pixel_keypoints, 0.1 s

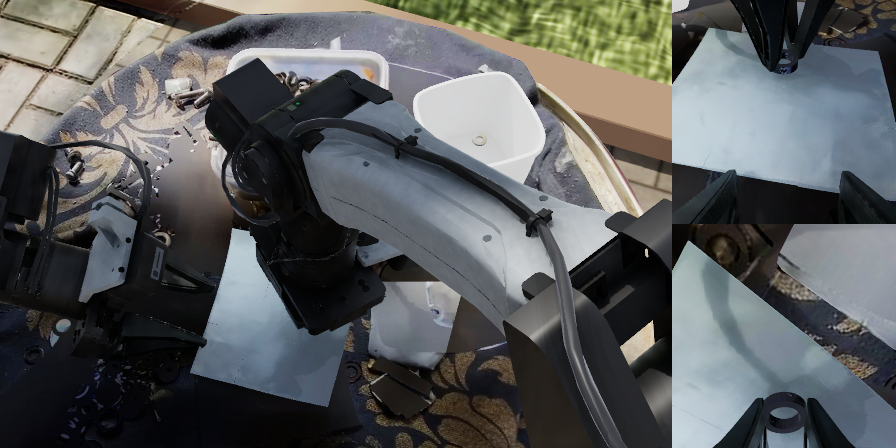R -20 69 744, -6 51 86, 50 76 -42, 21. L -120 73 755, 90 26 34, -7 87 -49, 49. Camera 699, -1 -51 -86

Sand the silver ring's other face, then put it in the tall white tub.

R484520512472600510492650512 L220606517350721524362606529
